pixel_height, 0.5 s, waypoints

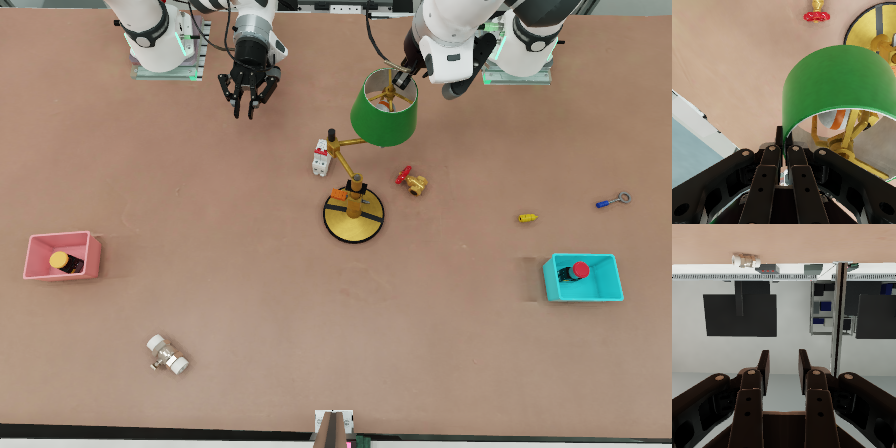R -213 814 565, -7 12 -99, 100 0 -7, 29. L 131 682 559, -15 95 28, -56 15 -82, 5. Camera 1027, 0 94 34, 100 0 0

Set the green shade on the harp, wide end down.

R244113213500500500501 L403075339500501499495
